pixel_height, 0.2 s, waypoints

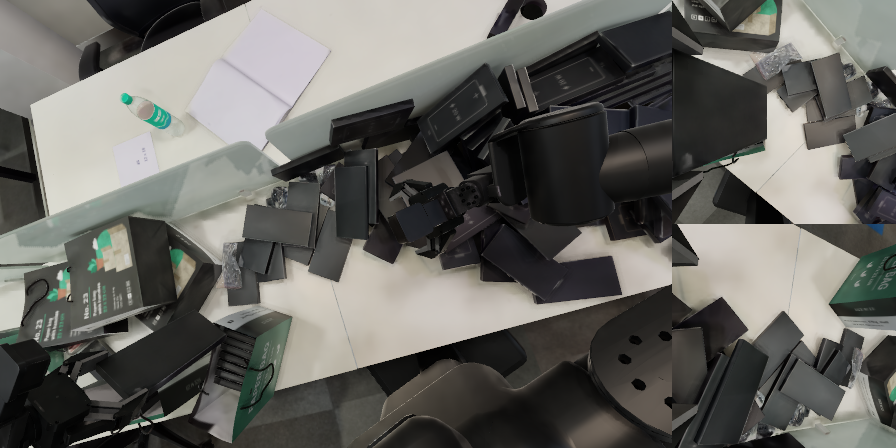R 20 623 52, -53 83 -18, -42 -7 91, 106. L -421 444 -194, 20 97 14, 87 -11 -47, 94. Camera 877, -18 98 9, 98 18 0

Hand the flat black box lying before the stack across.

R430217219508496483501 L096395435492474504494
